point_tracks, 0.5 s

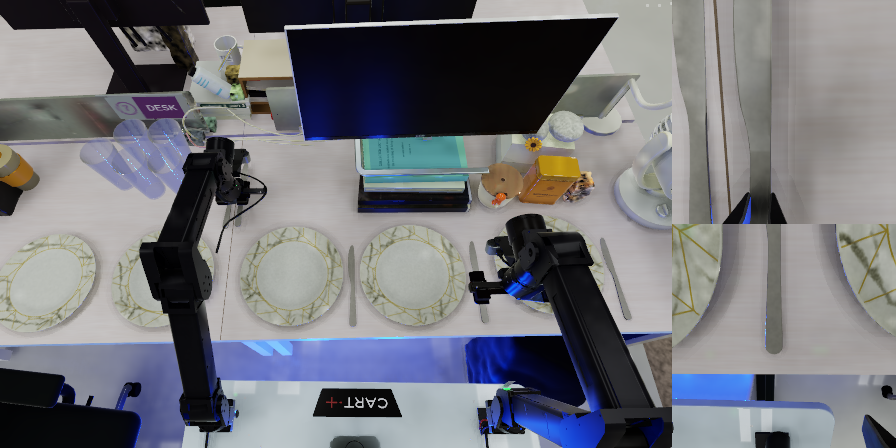R 342 150 801, 5 45 89, 100 -4 -3, 86. L -254 -62 1031, 4 22 97, 100 0 -4, 11. Camera 927, -4 -43 -90
0: (525.0, 278.3, 0.694)
1: (476.1, 297.9, 0.802)
2: (528.6, 296.4, 0.799)
10: (225.4, 186.4, 0.914)
11: (245.7, 200.6, 1.030)
12: (234.2, 200.6, 1.031)

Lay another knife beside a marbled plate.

0: (524.9, 278.3, 0.694)
1: (475.8, 298.0, 0.803)
2: (528.9, 296.5, 0.799)
10: (223.1, 183.5, 0.897)
11: (241.9, 197.3, 1.015)
12: (234.4, 197.3, 1.015)
